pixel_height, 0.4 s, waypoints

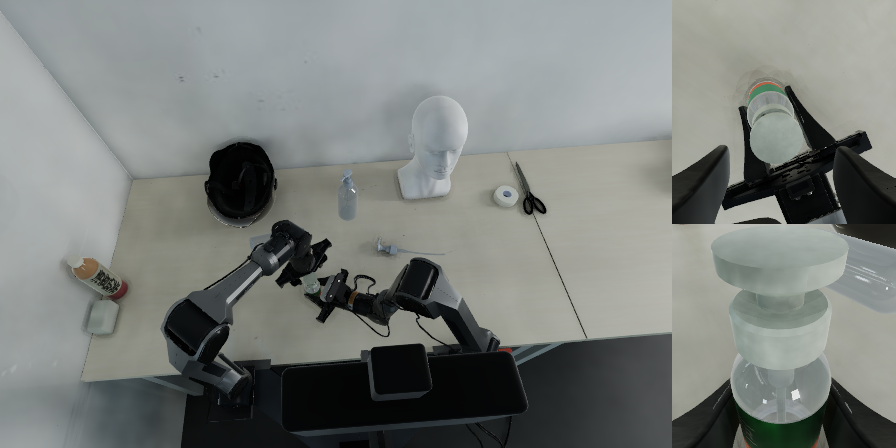R -91 1010 394, -84 35 41, 44 1 90, 45. L -95 889 394, 6 99 9, 76 -11 64, 59. Camera 1050, -2 85 52, 100 2 0

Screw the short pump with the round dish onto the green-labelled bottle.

R313289040500500500494 L309278119490500507495
